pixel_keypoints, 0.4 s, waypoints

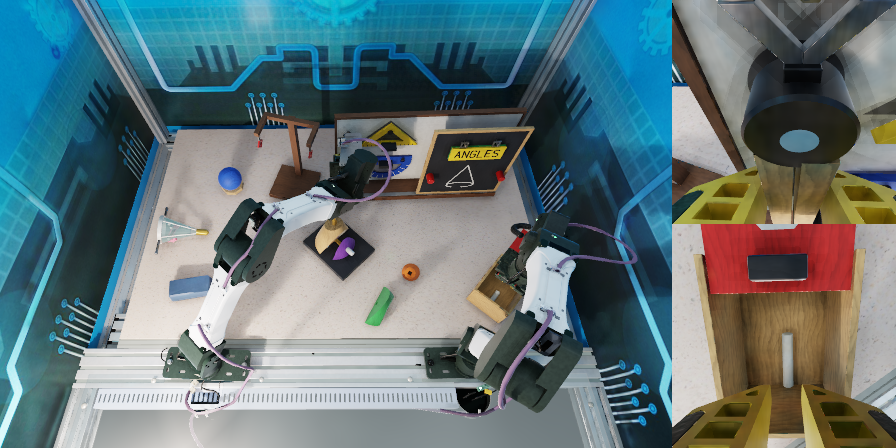R 415 137 901, 12 38 92, 74 59 -34, 17. L 33 -183 1039, -2 -62 78, 100 -2 1, 26. Camera 961, -1 -50 -87

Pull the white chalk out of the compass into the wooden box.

R690565500667579499679592501 L514435500523401500501401500
